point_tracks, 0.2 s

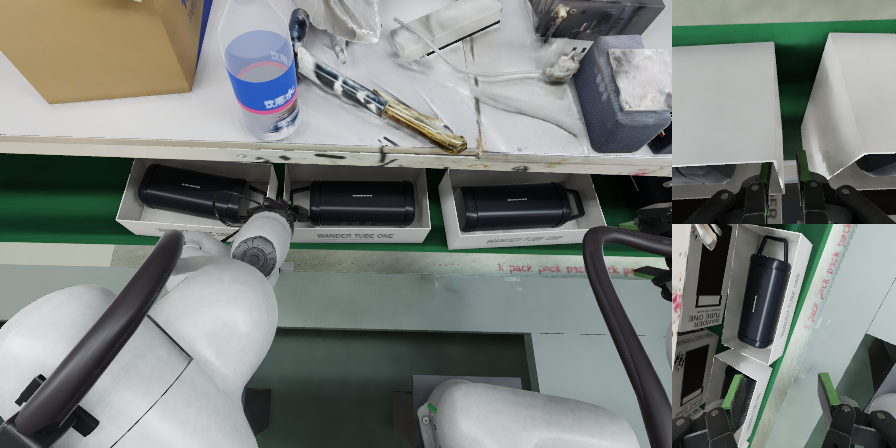R 450 36 591, 1 -6 100, 32 95 6, 68. L -127 -41 934, 0 -28 96, -100 -1 -1, 25. Camera 945, 0 -37 -93
0: (712.1, 260.8, 0.471)
1: (628.5, 220.3, 0.589)
2: (644.5, 276.0, 0.594)
10: (274.9, 220.4, 0.819)
11: (272.6, 206.7, 0.934)
12: (291.8, 207.0, 0.934)

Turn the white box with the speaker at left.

0: (712.2, 260.7, 0.471)
1: (628.5, 220.4, 0.589)
2: (644.6, 275.8, 0.594)
10: (277.8, 220.8, 0.835)
11: (280.4, 207.1, 0.950)
12: (288.8, 207.1, 0.950)
